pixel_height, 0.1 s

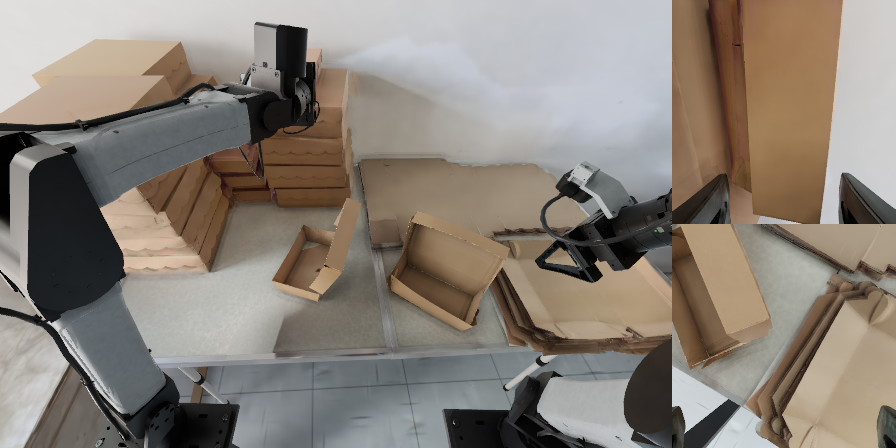R 342 361 289, -27 87 40, 84 1 54, 94. L -72 231 598, 5 25 97, 4 -97 24, 54. Camera 572, -2 72 70, 100 3 0

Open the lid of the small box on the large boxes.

R564248211500500500499 L303088342500500500501
